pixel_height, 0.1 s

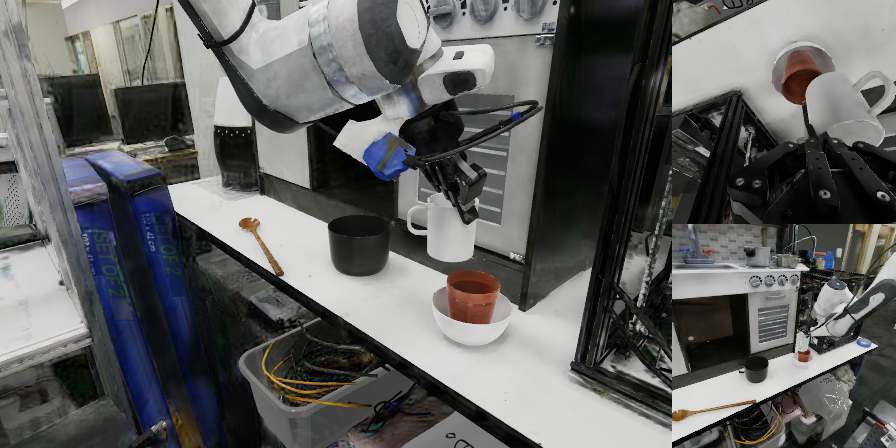R 168 194 539, 44 88 18, -32 -3 95, 7. Camera 395, -1 36 93, 100 3 0

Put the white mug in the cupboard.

R444200206499503501493
